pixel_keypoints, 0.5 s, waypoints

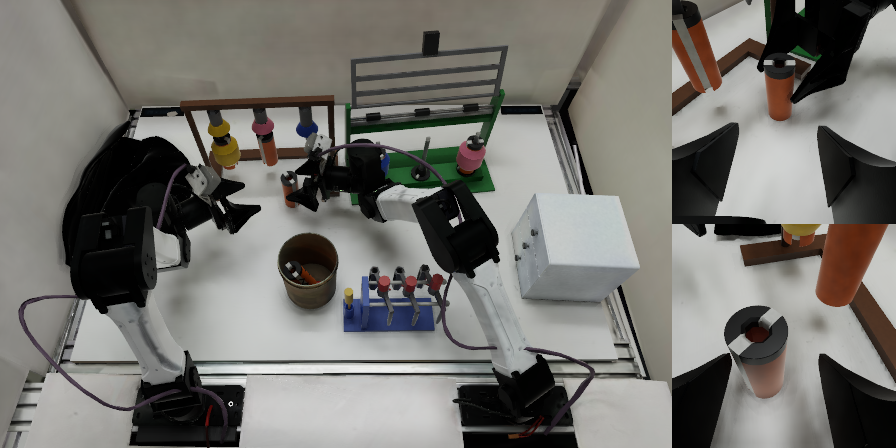R -95 -94 1105, -96 -13 25, 24 -85 48, 71. L -193 -60 1027, 82 -48 32, 58 69 -43, 68. Camera 954, -2 -52 -85

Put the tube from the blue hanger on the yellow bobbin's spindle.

R504452503449467505460424505 L361498500422481499400437501
